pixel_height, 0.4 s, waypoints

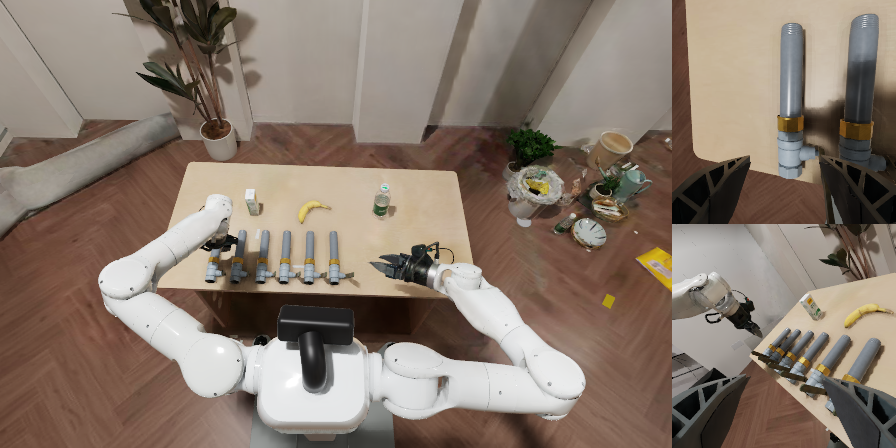R 152 1011 505, -87 27 41, 49 60 63, 60. L -399 1140 611, -29 95 6, 96 29 1, 55. Camera 1273, 2 84 54, 100 -2 0

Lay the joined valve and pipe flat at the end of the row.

R379263262500500500501 L213251129499500500501
